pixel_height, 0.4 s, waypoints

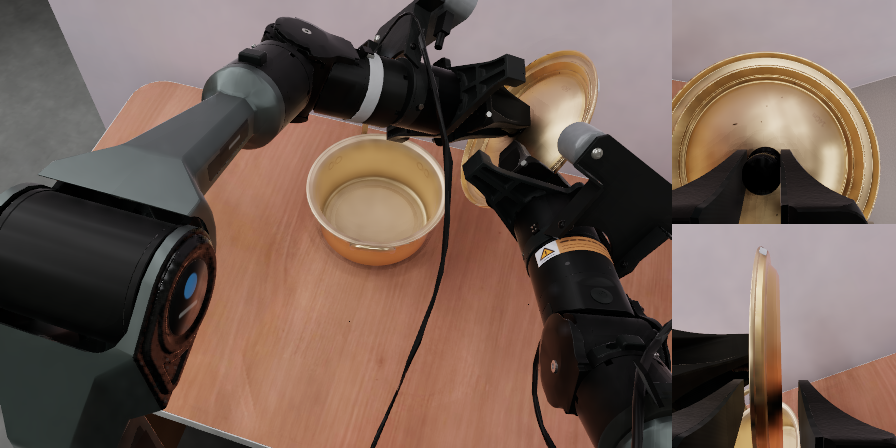R 175 442 356, 2 30 95, 81 55 -20, 35. L 160 435 409, 87 45 17, 48 -81 -33, 23. Camera 658, 0 83 55, 100 0 0

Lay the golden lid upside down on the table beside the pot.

R528167216499500500465 L507118223500500500477
